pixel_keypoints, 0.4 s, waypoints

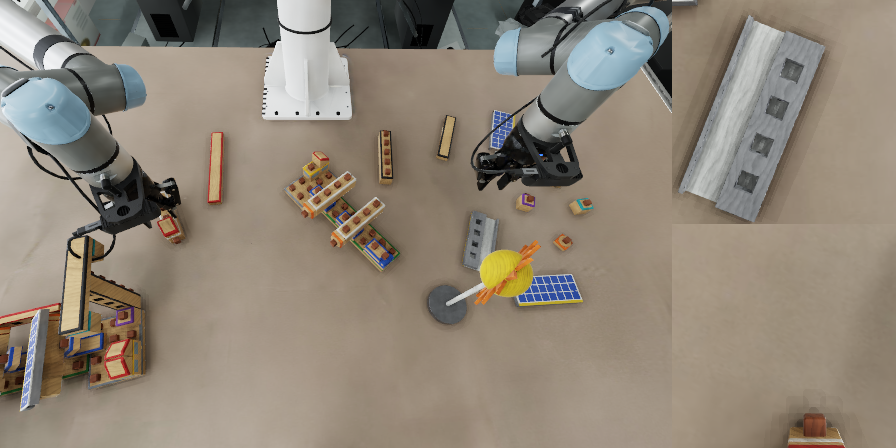R -376 -13 664, -5 43 90, -88 40 -24, 50. L 333 -85 665, -5 44 90, -100 2 -7, 43. Camera 697, 5 -43 -90

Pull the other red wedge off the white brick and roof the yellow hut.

R307466558349497547320514551 L688386500641441501667441500
